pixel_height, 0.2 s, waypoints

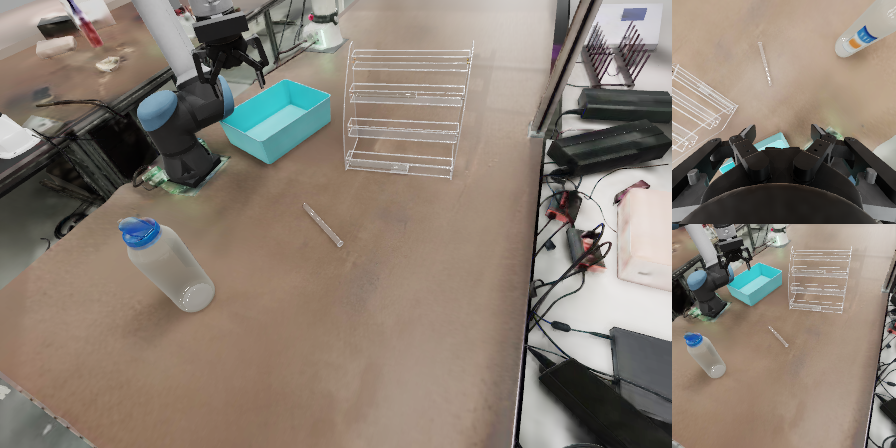R -246 336 695, 1 100 -2, -93 0 -37, 85. Camera 661, -8 76 65, 99 11 0

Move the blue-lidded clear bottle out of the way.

R236103324500531499500
